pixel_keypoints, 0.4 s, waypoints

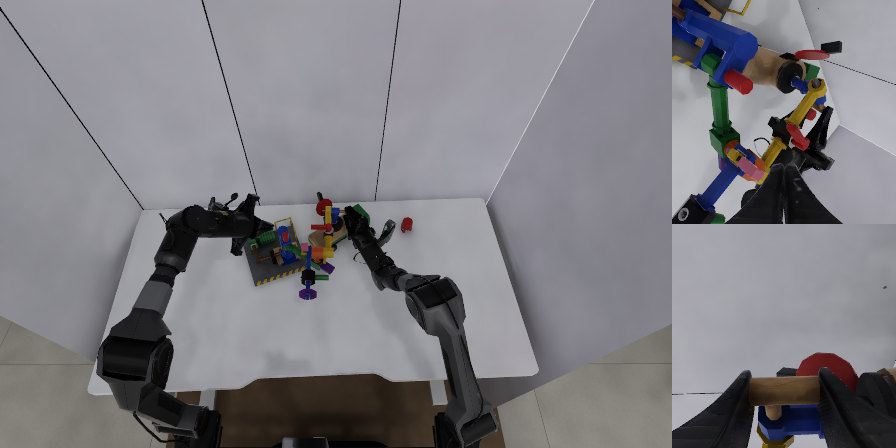R 38 -28 1116, -45 -78 45, -8 53 84, 34. L -167 4 926, 57 3 82, 33 -92 -20, 0. Camera 1071, -1 -56 -83

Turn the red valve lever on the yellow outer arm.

R533534502514479505512491498 L392501500433497500430508500
